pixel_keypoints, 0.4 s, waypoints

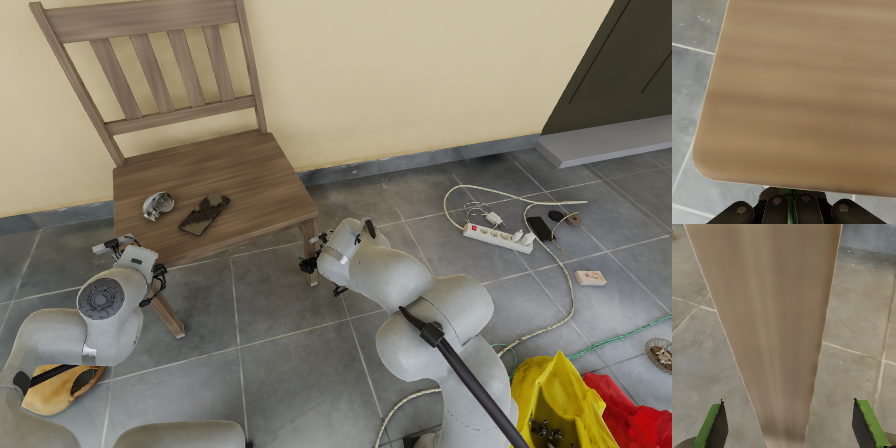R -92 105 1186, -56 -17 81, 77 -46 43, 87. L -514 142 887, -33 3 94, 85 -42 31, 2. Camera 1146, 2 -66 -75

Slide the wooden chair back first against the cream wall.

R499560474466559472493534478 L298583503312573501307576504
